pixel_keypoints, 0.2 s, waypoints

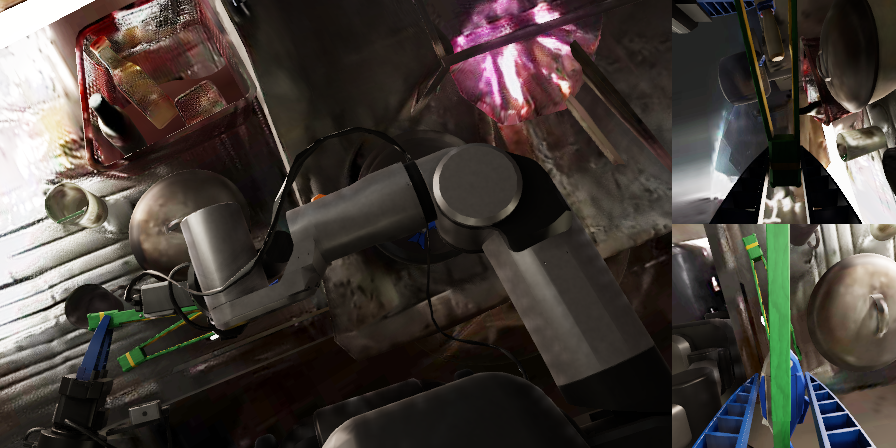R -170 114 872, -24 24 94, -18 -96 20, 46. L -342 149 857, 17 -95 26, -18 23 96, 28. Camera 1001, 0 -20 -98

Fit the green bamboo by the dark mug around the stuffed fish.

R393597500389623505387602495 L268770506292647491289646522
